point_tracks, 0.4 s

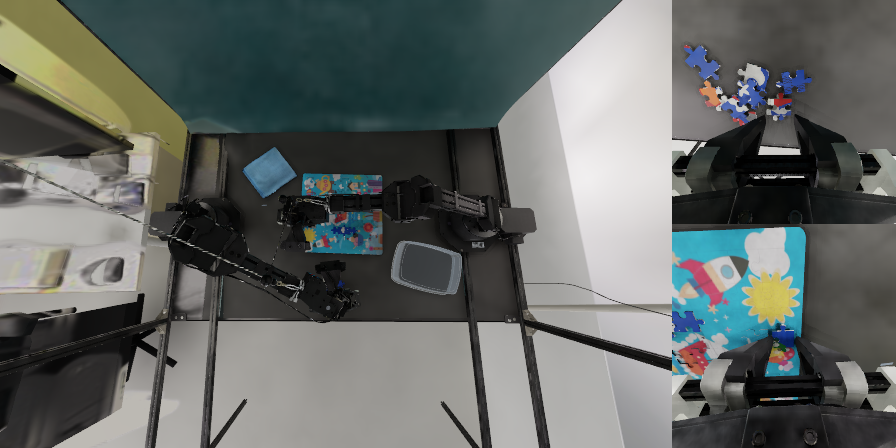R -111 -8 807, 3 21 98, -100 -3 3, 25. L -3 248 747, 1 20 98, 99 -11 1, 34. Camera 807, -2 -20 -98
0: (299.0, 213.5, 0.690)
1: (311.5, 222.1, 0.806)
2: (299.1, 221.7, 0.808)
10: (334.4, 303.7, 0.629)
11: (343.1, 297.2, 0.747)
12: (327.1, 299.0, 0.746)

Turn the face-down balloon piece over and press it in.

0: (302.8, 211.5, 0.685)
1: (313.3, 220.4, 0.802)
2: (303.8, 220.1, 0.803)
10: (334.5, 303.6, 0.629)
11: (343.1, 297.2, 0.747)
12: (327.3, 299.0, 0.746)
